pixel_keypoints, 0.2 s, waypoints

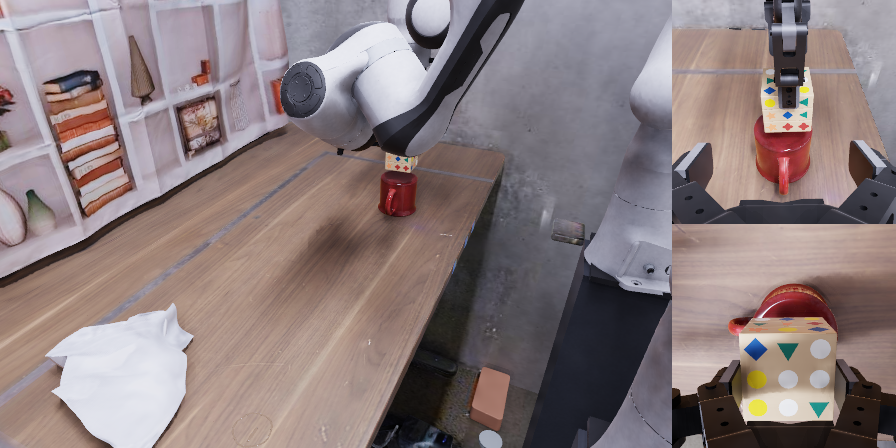R 144 -177 1022, 1 89 45, 42 -42 81, 53. L 78 -153 895, 37 4 93, 91 20 -37, 85. Camera 516, 0 -87 -49

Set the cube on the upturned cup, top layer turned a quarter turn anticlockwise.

R569292497564380518568373486 L520357503567385502516373502
